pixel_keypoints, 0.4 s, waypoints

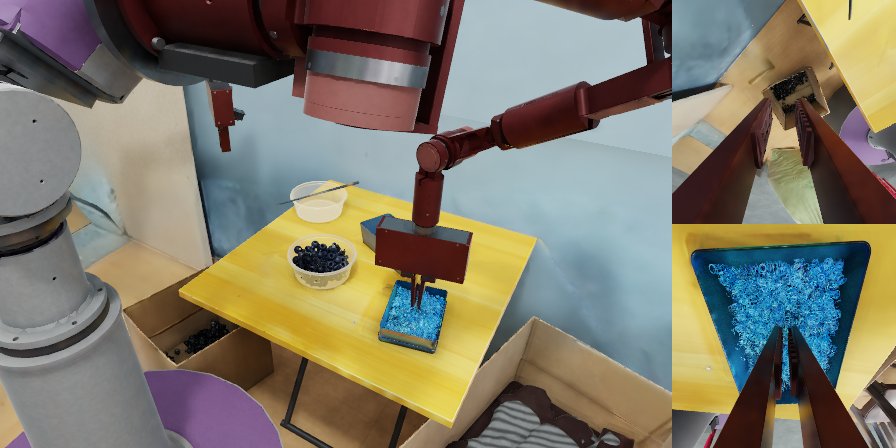R 155 144 917, 1 85 53, 93 18 -32, 4. L -273 -196 1183, -1 85 53, 31 51 -80, 18. Camera 654, 0 -85 -53

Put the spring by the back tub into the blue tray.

R586535501570609503590615499 L384310500391387497389377502
